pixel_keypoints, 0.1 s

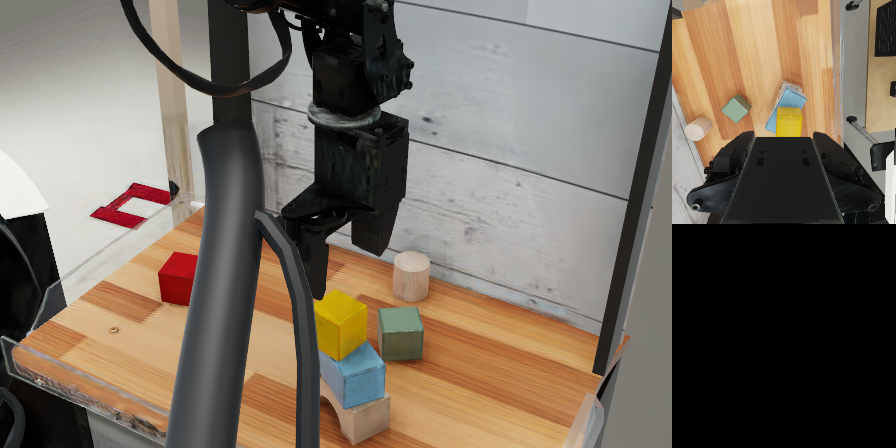R 2 19 544, -1 84 54, -62 42 -67, 55. Camera 436, 0 -84 -54

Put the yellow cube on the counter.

R502292492541521494456606493
